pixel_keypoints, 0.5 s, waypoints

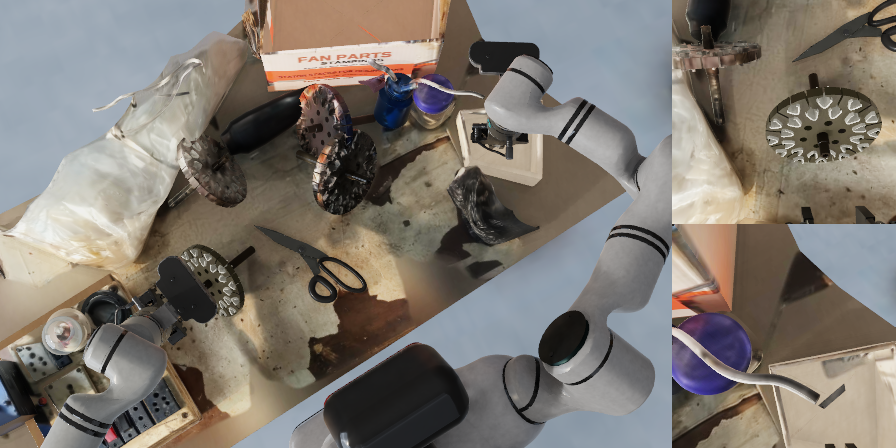R 264 -134 1417, 9 12 99, 100 3 -9, 11. L -257 132 1322, -2 -6 100, 60 80 6, 40. Camera 1477, 0 -18 -98

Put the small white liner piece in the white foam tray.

R677358541663384537678388537 L319650500344650500322608500
